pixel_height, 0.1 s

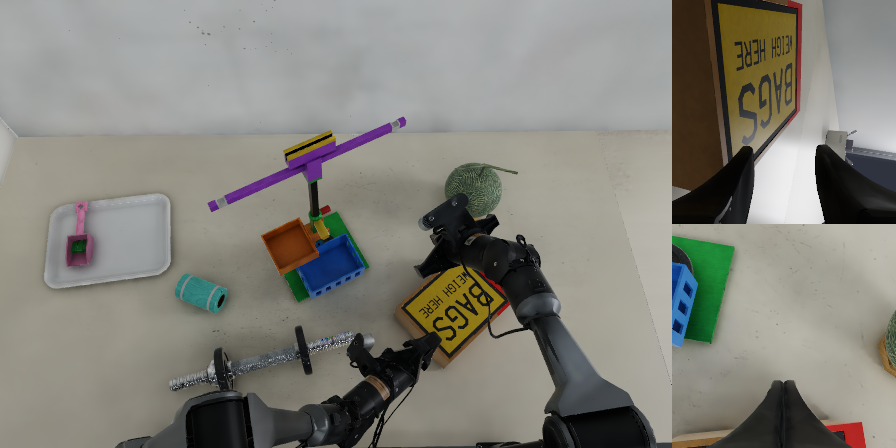R 186 861 380, -28 81 51, 82 -7 57, 0. L 167 935 205, 71 34 61, 25 -94 23, 35. Camera 1046, 0 90 43, 100 0 0

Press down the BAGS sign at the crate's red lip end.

R454247163488497491500 L428345112500500500499
